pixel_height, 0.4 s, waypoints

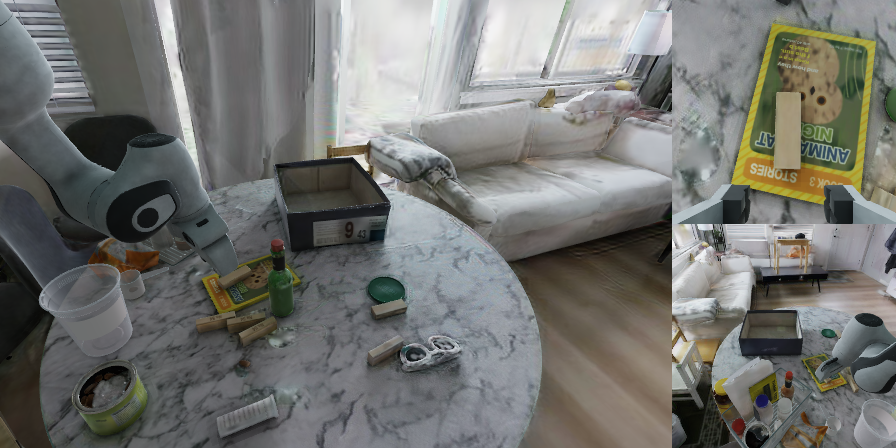R -245 481 559, 12 98 13, 71 0 -70, 41. Camera 568, 2 56 83, 100 -3 0

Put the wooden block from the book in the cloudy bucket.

R221282025500502500501
